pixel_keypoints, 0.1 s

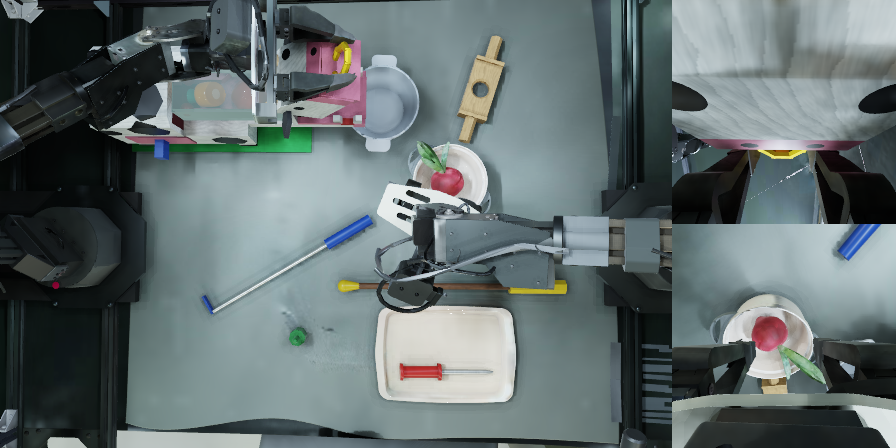R 141 -31 731, 10 -18 98, -92 -38 2, 48. L 12 -194 597, 100 1 4, 1 -100 5, 39. Camera 859, -5 -3 -100

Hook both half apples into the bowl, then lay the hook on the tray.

R596475497599489503562457499 L408248500511219500510286500
